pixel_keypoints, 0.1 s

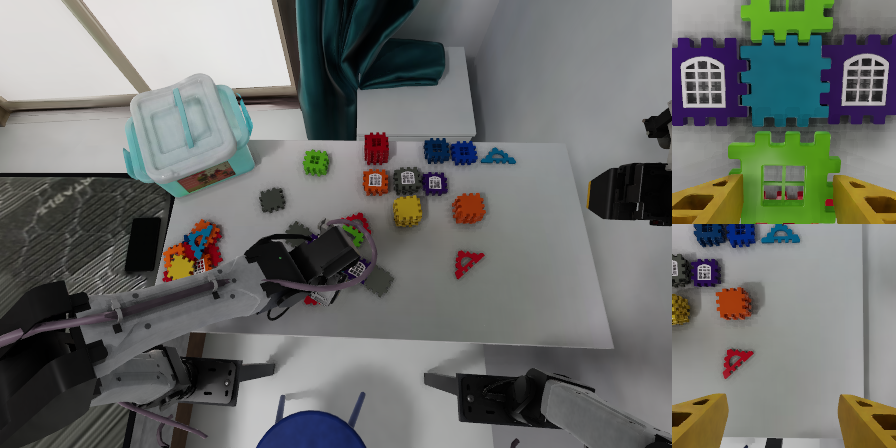R 375 -37 450, 4 -7 100, 100 4 -3, 55. L -26 100 684, 20 11 97, 86 46 -23, 43. Camera 719, -4 -36 -93

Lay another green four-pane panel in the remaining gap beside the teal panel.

R873457500755457500817460500 L471582527496589526476571520
